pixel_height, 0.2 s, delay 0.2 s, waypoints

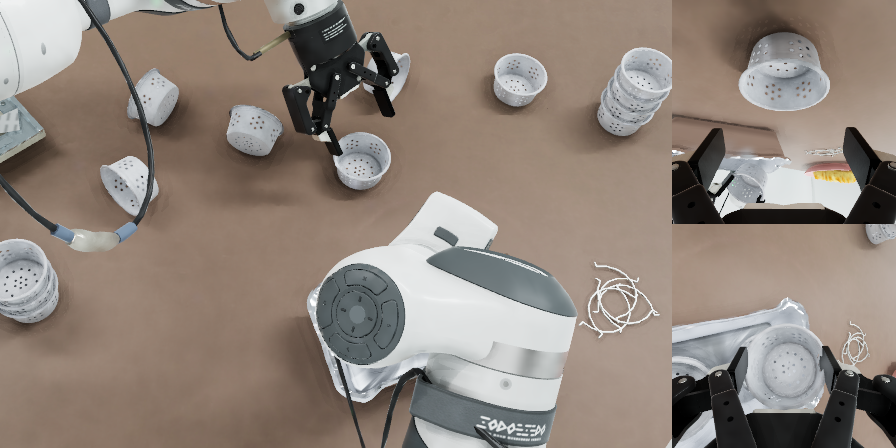R 185 767 357, 39 80 46, 88 -47 7, 68. L 88 788 557, 43 77 -48, 73 1 68, 88. Camera 867, 6 88 48, 100 -7 0

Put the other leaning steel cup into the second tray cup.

R461285092505499500460 L364136079500500500500
